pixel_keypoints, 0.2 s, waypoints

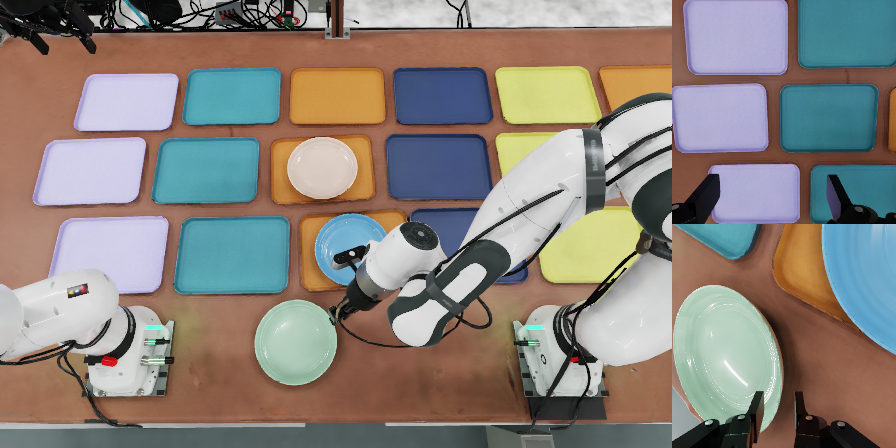R 8 222 963, -40 57 72, 76 -23 61, 29. L -518 -337 786, 2 35 94, 100 -1 -1, 89. Camera 1043, -1 -36 -93

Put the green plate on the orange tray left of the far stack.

R526602493494641493511628498 L192159501265238502206240500
